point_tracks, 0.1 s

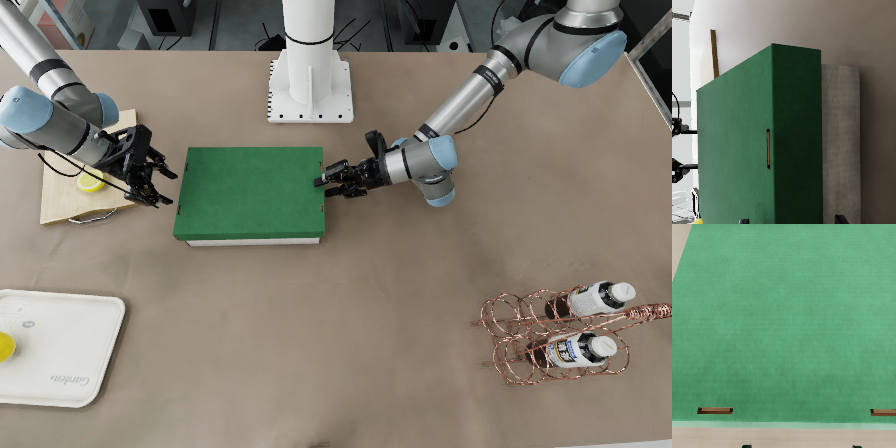R -403 -85 817, 42 37 83, 4 90 -43, 70. L -34 -92 850, -91 22 36, 42 37 83, 60. Camera 799, 5 -43 -90
0: (125.1, 163.7, 0.718)
1: (174.4, 173.8, 0.837)
2: (168.1, 205.5, 0.798)
10: (367.1, 175.2, 0.806)
11: (329.5, 194.9, 0.883)
12: (315.3, 180.4, 0.817)

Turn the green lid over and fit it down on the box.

0: (82.8, 139.9, 0.645)
1: (143.4, 154.7, 0.764)
2: (134.9, 188.5, 0.725)
10: (402.9, 165.0, 0.773)
11: (360.7, 186.5, 0.849)
12: (348.5, 170.7, 0.783)
